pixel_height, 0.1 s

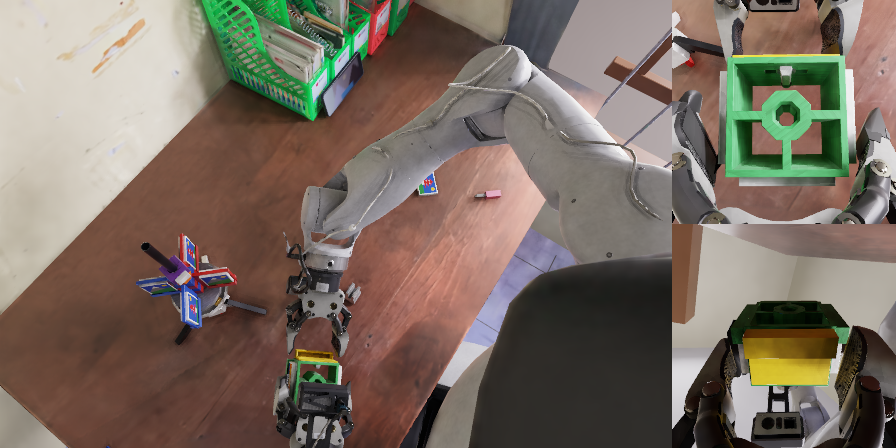R -39 796 73, -15 41 -90, 97 25 -4, 78. L -37 784 22, -10 53 84, 97 25 -5, 102. Camera 903, 0 93 36, 100 0 0

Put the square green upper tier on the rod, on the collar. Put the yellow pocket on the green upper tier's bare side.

R313352107500500500504 L313384118500500500460
